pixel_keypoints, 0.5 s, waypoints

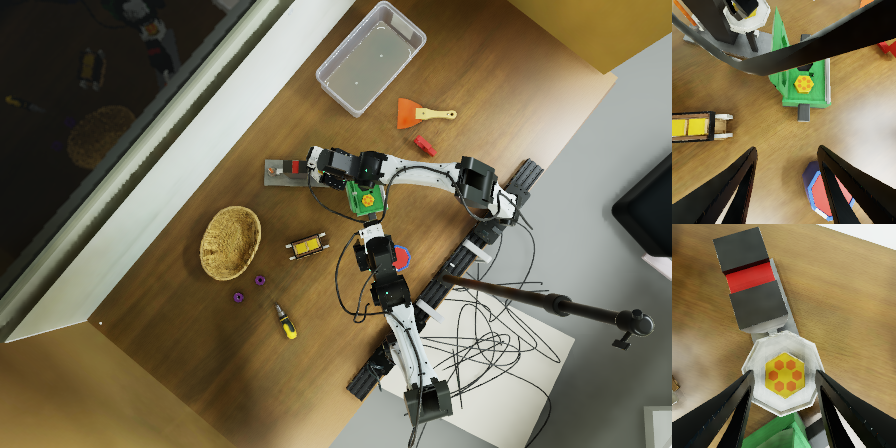R -29 -159 1330, -46 -12 88, 34 -94 5, 57. L 92 43 1276, -16 -50 85, 96 -28 2, 57. Camera 1424, 0 -6 -100

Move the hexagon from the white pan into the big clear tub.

R511416478484436477495393478 L544560500547516500519529500
